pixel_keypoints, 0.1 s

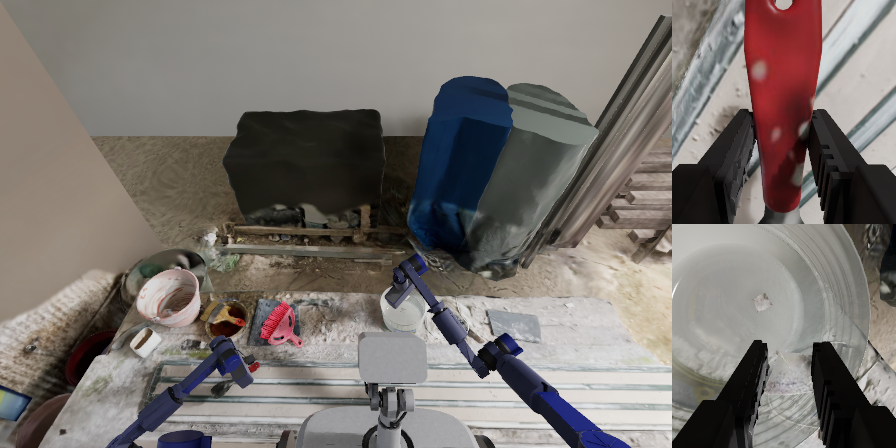R 276 285 1299, 25 43 87, 68 -72 15, 19. L -334 543 1185, 6 65 76, 57 60 -56, 22. Camera 1318, -2 -68 -74

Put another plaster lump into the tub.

R566605534567618532570613530 L400705500411724505408717495
